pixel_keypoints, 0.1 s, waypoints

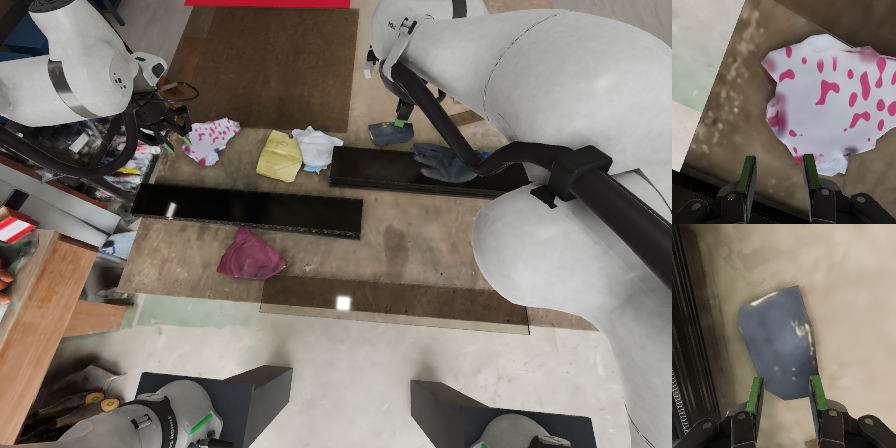R 167 -282 754, -6 43 90, 18 -88 43, 42. L -405 -207 748, 4 36 93, 91 -39 11, 42. Camera 675, -4 -36 -93

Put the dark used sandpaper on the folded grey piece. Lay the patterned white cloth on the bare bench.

R570281521559352524560328517 L317328525355372521335384521
